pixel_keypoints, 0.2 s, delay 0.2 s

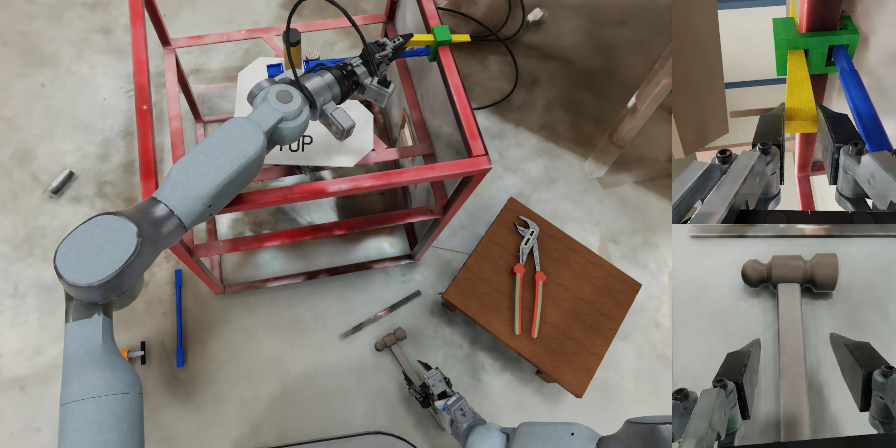R 196 373 1190, -40 -30 87, 83 -53 20, 48. L 133 -342 859, 76 -56 33, -15 34 93, 19. Camera 1297, 5 -33 -94

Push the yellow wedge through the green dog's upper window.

R603758500564727499587702501 L527270501573232491576221511
